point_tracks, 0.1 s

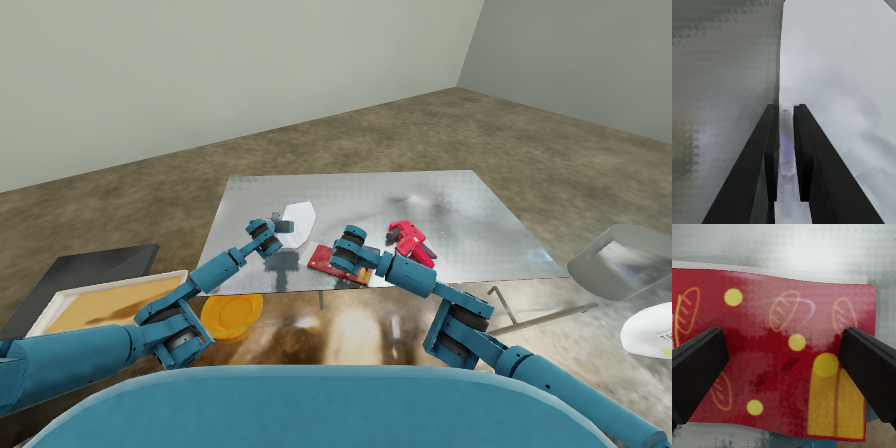R 74 143 825, 9 40 91, 96 21 -19, 72. L -234 12 955, -1 1 100, 100 0 1, 9. Base. Head 0 45. Camera 709, 1 -71 -70
0: (356.0, 254.2, 0.716)
1: (344.0, 260.6, 0.834)
2: (368.9, 266.6, 0.816)
10: (272.2, 226.8, 0.835)
11: (283.4, 226.9, 0.955)
12: (276.5, 226.8, 0.955)
base: (0.000, 0.000, 0.000)
head: (0.000, 0.786)

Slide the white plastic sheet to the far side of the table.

0: (356.0, 254.2, 0.716)
1: (344.0, 260.5, 0.833)
2: (368.9, 266.5, 0.816)
10: (283.5, 224.3, 0.846)
11: (292.1, 224.7, 0.966)
12: (287.4, 224.6, 0.966)
head: (0.000, 0.784)
